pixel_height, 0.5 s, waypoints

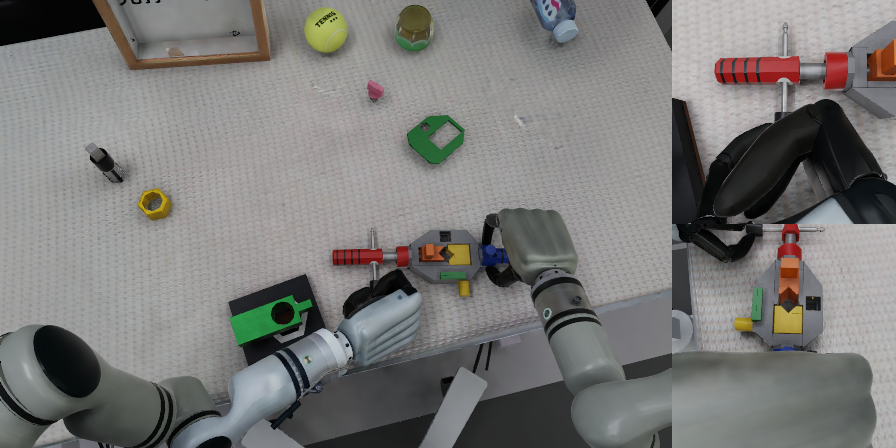R 217 756 208, -49 87 -2, -4 0 100, 28, tips -16 98 108, -33 123 135, -29 87 77, -41 86 60, -60 81 54. L 57 757 163, -10 86 49, 99 9 5, 14, tips 15 97 106, 40 110 135, 36 84 80, 49 85 63, 64 81 53. Camera 770, 0 95 32, 100 0 0

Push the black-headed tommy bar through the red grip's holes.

R491257017500499500520t498496507i500503501 L375289012499501500486t500500500i500500500l500500500
